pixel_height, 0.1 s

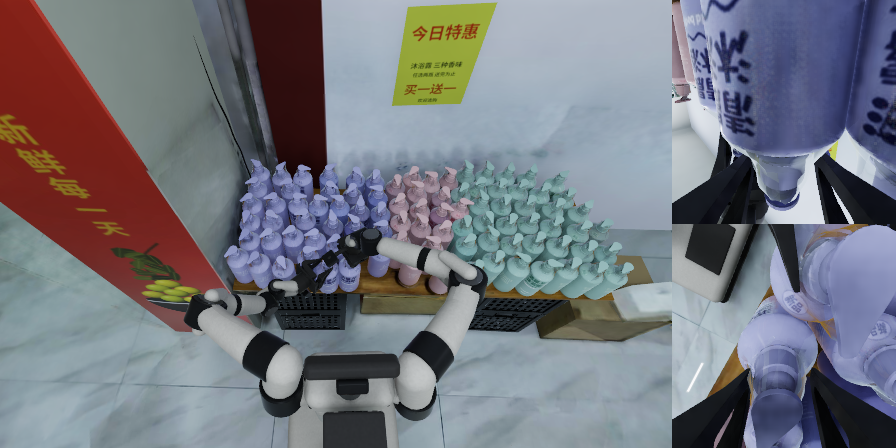R 48 1118 555, -7 100 -3, -51 -1 86, 47. L -39 1128 541, 74 15 66, -67 1 75, 48. Camera 1308, 0 85 53, 100 0 0

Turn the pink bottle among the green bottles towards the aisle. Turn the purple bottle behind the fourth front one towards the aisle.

R350257217499500500502 L318270184500500500501
